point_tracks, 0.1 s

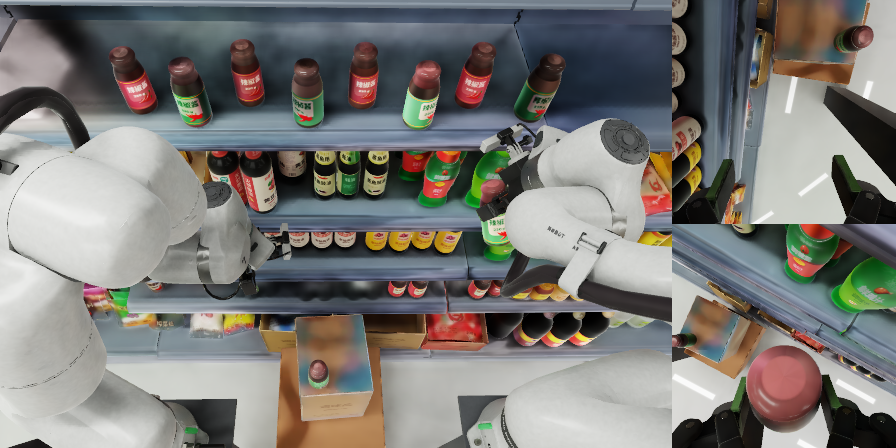R 316 -35 927, -17 21 96, 85 -46 25, 58. L -201 118 1115, 5 50 86, 19 84 -50, 80. Camera 1025, 2 -52 -85
0: (528.9, 189.2, 0.811)
1: (479.6, 215.3, 0.917)
2: (509.8, 197.4, 0.936)
10: (240.6, 250.9, 1.011)
11: (254.2, 292.6, 1.090)
12: (249.8, 255.2, 1.140)

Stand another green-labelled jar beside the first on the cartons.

0: (507.9, 189.1, 0.832)
1: (466.4, 216.6, 0.937)
2: (487.3, 201.6, 0.955)
10: (239.0, 242.8, 0.978)
11: (256.7, 285.7, 1.058)
12: (247.0, 248.5, 1.107)
